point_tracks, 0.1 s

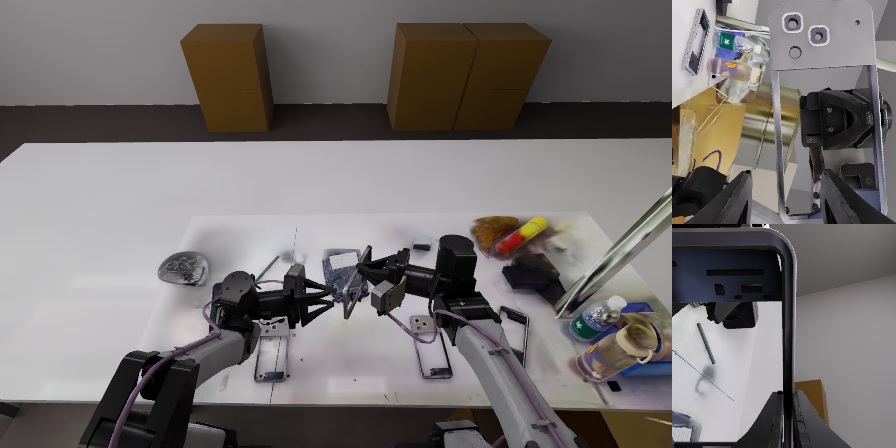R 55 92 645, -92 -16 36, -4 -87 -49, 5. L -18 159 675, 99 -10 7, -5 -85 -52, 35. Camera 843, 0 -69 -72
0: (422.1, 281.9, 0.603)
1: (362.8, 273.5, 0.652)
2: (362.9, 263.8, 0.639)
10: (271.5, 304.4, 0.666)
11: (326.8, 288.3, 0.660)
12: (328.4, 306.9, 0.689)

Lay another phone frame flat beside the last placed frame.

0: (421.1, 278.7, 0.594)
1: (360.1, 269.7, 0.635)
2: (360.2, 262.2, 0.624)
10: (272.2, 301.4, 0.665)
11: (327.6, 285.8, 0.656)
12: (329.3, 304.6, 0.687)
